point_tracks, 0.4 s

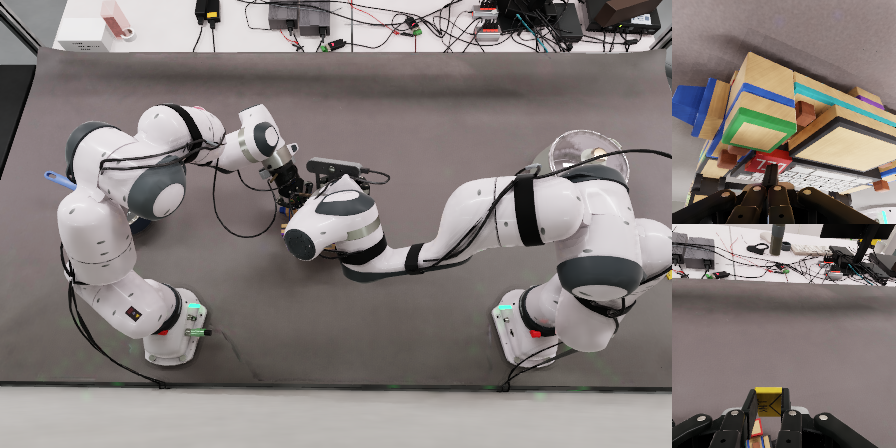R 42 -125 1010, 31 -47 82, 95 16 -27, 24. L -99 -37 1234, 39 80 45, 85 -51 16, 0. Camera 1214, -1 -34 -94
0: (337.7, 194.4, 0.911)
1: (344.0, 174.4, 1.016)
2: (360.3, 176.5, 1.004)
10: (287.7, 180.0, 1.180)
11: (307.6, 210.8, 1.235)
12: (302.0, 214.0, 1.232)

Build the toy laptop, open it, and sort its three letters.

0: (331.9, 223.9, 0.902)
1: (335.9, 196.6, 1.000)
2: (343.7, 197.0, 0.997)
10: (287.9, 182.8, 1.192)
11: (307.2, 213.5, 1.246)
12: (301.8, 216.6, 1.243)
